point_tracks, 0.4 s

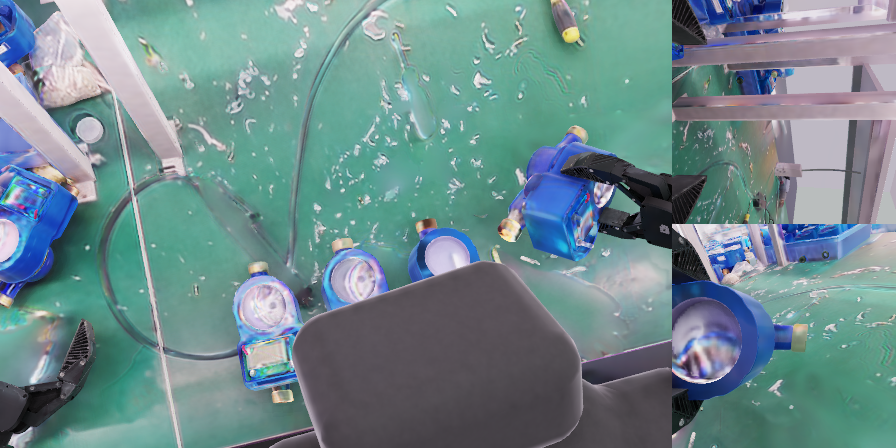R 306 -45 1088, -74 -26 62, 36 63 69, 80. L -327 77 949, 32 -90 30, 95 31 -6, 108. Camera 1176, 0 -24 -97
0: (661.2, 212.7, 1.013)
1: (564.3, 163.2, 1.053)
2: (577.1, 214.0, 1.122)
10: (1.8, 393.3, 0.913)
11: (100.0, 309.4, 0.945)
12: (-4.3, 273.9, 0.953)

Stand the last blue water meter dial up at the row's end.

0: (661.6, 212.3, 1.011)
1: (567.4, 173.2, 1.065)
2: (574.6, 203.2, 1.106)
10: (1.8, 393.2, 0.913)
11: (100.0, 309.4, 0.944)
12: (-4.4, 273.8, 0.953)
